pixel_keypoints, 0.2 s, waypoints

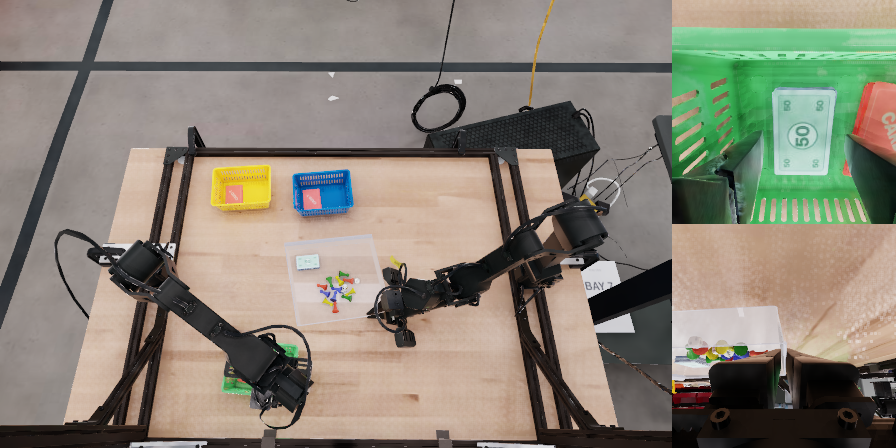R 85 214 1004, -76 37 53, 13 89 -43, 2. L -141 332 963, 0 41 91, -99 -10 5, 42. Camera 1036, -1 -41 -91

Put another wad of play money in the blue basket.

R580615500535631499537641502 L430710500426716500451721500
